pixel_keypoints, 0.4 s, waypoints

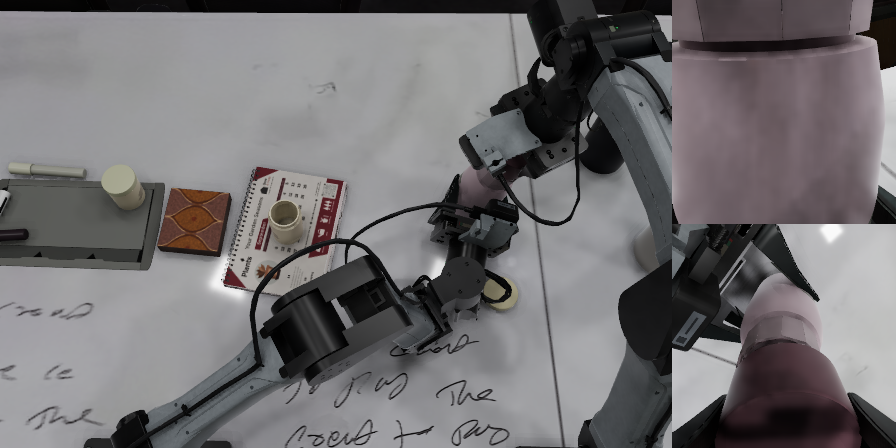R 233 -94 810, -14 30 94, -47 -86 21, 56. L 214 -51 934, 23 -92 32, 96 27 9, 70. Camera 900, -1 -42 -91

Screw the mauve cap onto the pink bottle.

R718333502689428506660359502 L628561499657456497626442501
